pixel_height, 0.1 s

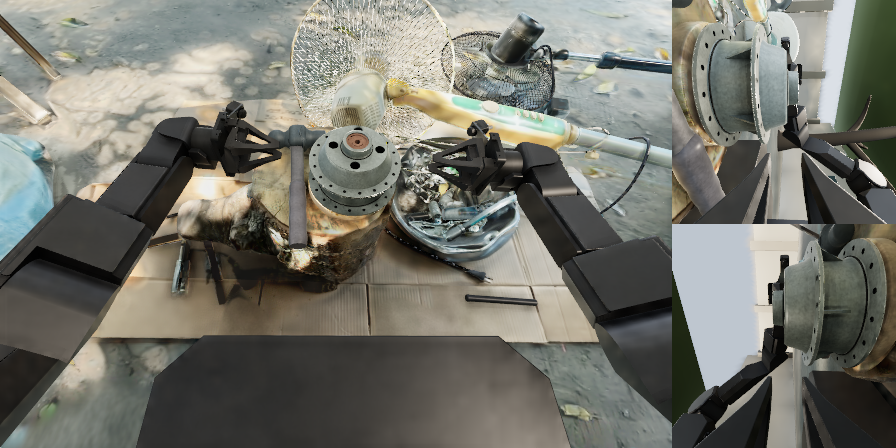R 179 408 357, -100 -3 5, -3 100 1, 23. L -112 398 379, 100 5 -7, 5 -100 -2, 24. Base. Camera 759, 0 87 50, 100 0 0

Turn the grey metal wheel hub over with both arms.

R438164350500500500501 L271150361500500500501 B500500500
